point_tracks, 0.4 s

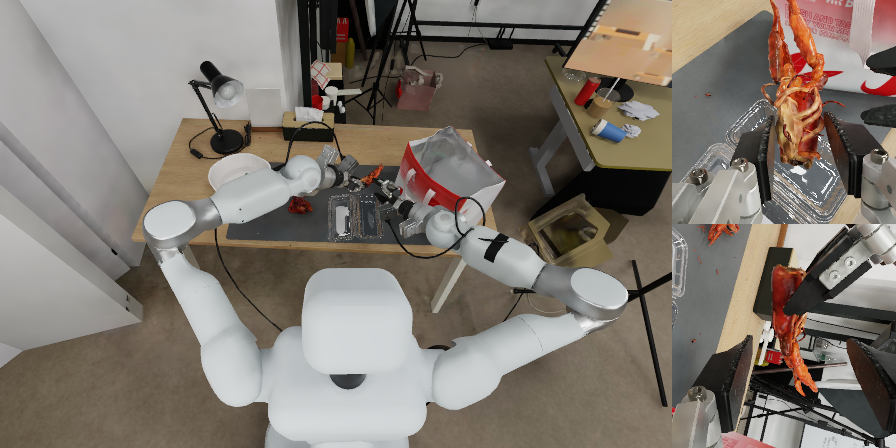R 129 -121 1155, -52 -50 69, -20 -72 -67, 59. L 86 -136 1180, 58 1 81, 67 56 -49, 30. Camera 1151, 2 -56 -83
0: (399.4, 203.8, 1.073)
1: (377.1, 196.3, 1.182)
2: (374.0, 177.2, 1.129)
10: (341.4, 179.1, 1.082)
11: (367.1, 187.2, 1.168)
12: (356.6, 179.6, 1.192)

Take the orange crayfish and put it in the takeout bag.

0: (388.4, 196.3, 1.114)
1: (367.4, 189.4, 1.222)
2: (364.4, 171.4, 1.171)
10: (341.5, 179.4, 1.081)
11: (364.0, 185.1, 1.174)
12: (359.8, 182.1, 1.183)
